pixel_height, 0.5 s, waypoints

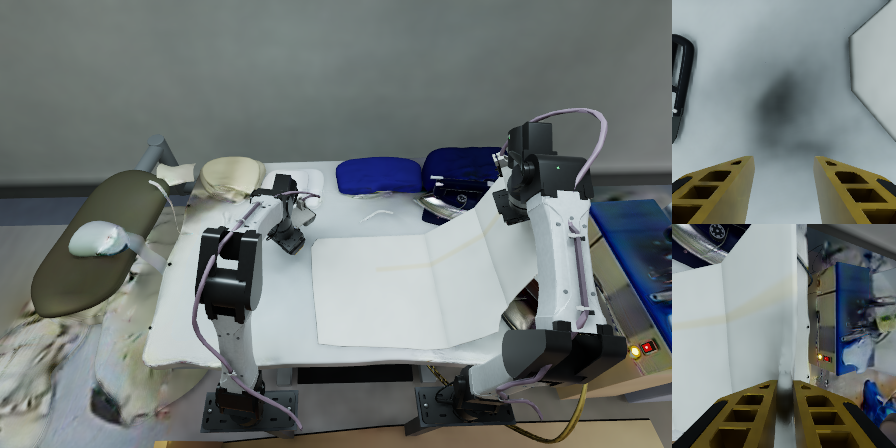R 384 575 427, 45 82 35, 87 -49 1, 9. L -143 846 516, 1 99 17, 76 11 -64, 38. Camera 887, -1 83 56, 100 1 0

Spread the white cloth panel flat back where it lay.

R526209313500500500491 L308270055515425484501
